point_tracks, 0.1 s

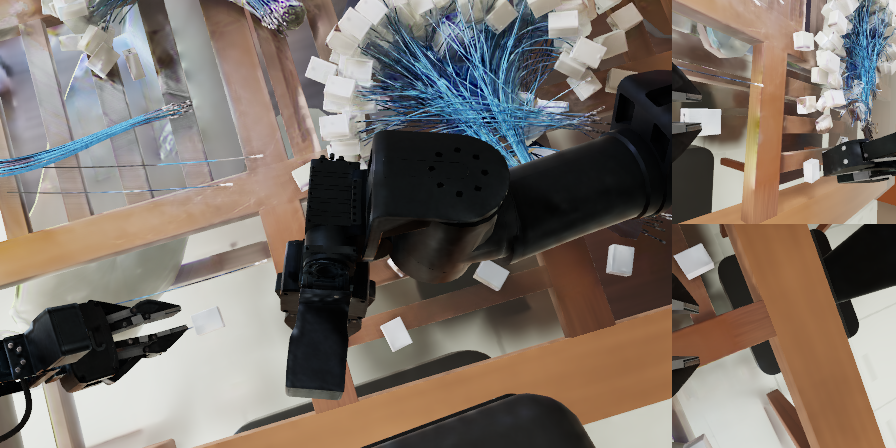R -13 101 809, -4 50 86, -100 -9 1, 33. L -186 110 863, 78 -17 60, 35 92 -18, 16. Camera 909, 0 -17 -98
0: (327.0, 269.1, 0.706)
1: (349.2, 323.9, 0.809)
2: (298.4, 319.2, 0.810)
10: (60.6, 353.4, 0.790)
11: (173.0, 339.1, 0.859)
12: (162.9, 308.3, 0.866)

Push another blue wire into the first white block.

0: (351.0, 265.1, 0.711)
1: (380.2, 313.7, 0.815)
2: (330.0, 321.0, 0.814)
10: (80.1, 320.9, 0.791)
11: (190.7, 311.1, 0.861)
12: (181.0, 279.5, 0.867)
